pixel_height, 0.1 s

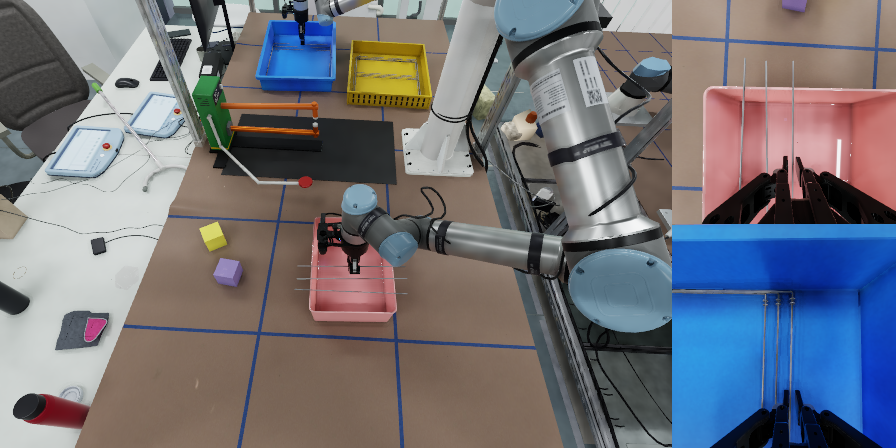R -166 981 1922, -1 100 0, 1 0 100, 14. L 65 893 480, 0 100 0, -1 0 100, 17. Camera 1007, 2 82 58, 100 -2 0

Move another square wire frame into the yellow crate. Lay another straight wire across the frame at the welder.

R303042025501500500486 L352266112500500500483
